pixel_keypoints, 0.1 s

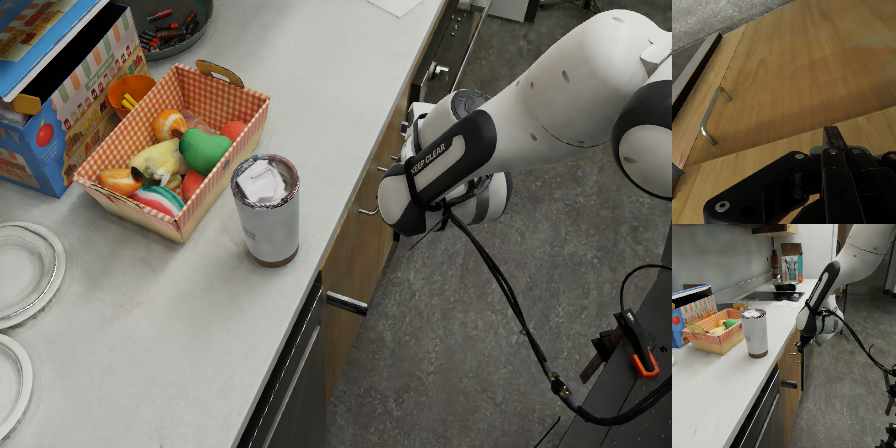R 100 -49 1206, -24 30 92, -71 59 -38, 0. Camera 1041, 0 -56 -83

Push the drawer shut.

R571417497551450497543460497
